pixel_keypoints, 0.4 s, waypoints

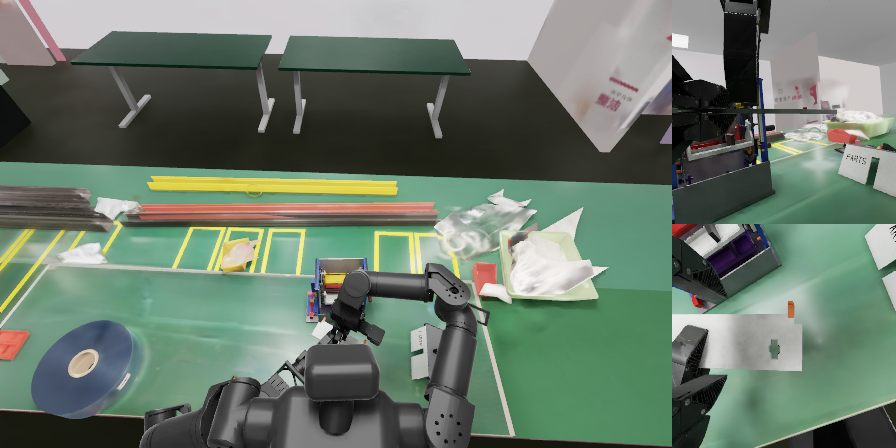R 11 409 1113, -9 60 80, -46 69 -57, 88. L -13 396 1126, 67 -55 49, -8 61 79, 5. Camera 1324, 1 -64 -77

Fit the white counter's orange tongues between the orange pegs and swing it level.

R511648439513648443500686445 L473703500496665496497664504
